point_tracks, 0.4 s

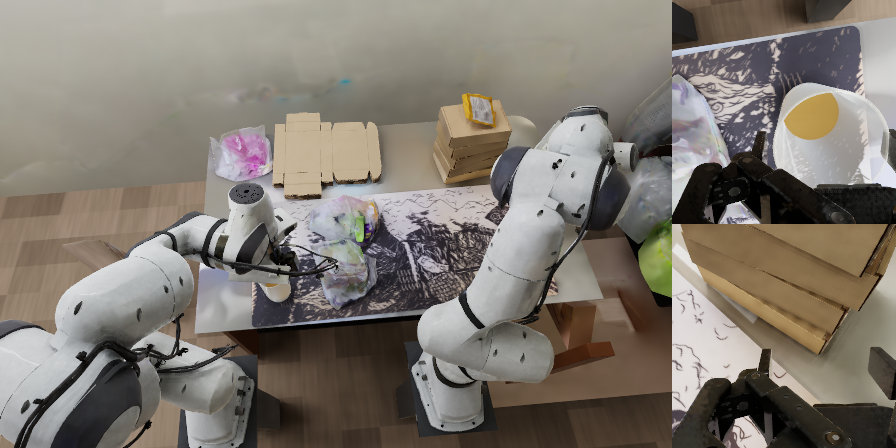R 559 -183 1290, -49 -7 87, 66 -69 31, 76. L -169 135 1081, 1 58 82, -100 -3 4, 88. Camera 1165, -2 -46 -89
0: (548.2, 164.2, 1.185)
1: (504.5, 176.2, 1.274)
2: (520.3, 156.8, 1.305)
10: (265.3, 251.3, 0.983)
11: (252.2, 274.2, 1.083)
12: (292.4, 275.5, 1.079)

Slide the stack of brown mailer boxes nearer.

0: (542.4, 166.5, 1.213)
1: (499.7, 177.0, 1.301)
2: (515.9, 158.9, 1.333)
10: (263.3, 247.1, 0.961)
11: (250.0, 271.0, 1.061)
12: (291.2, 272.4, 1.057)
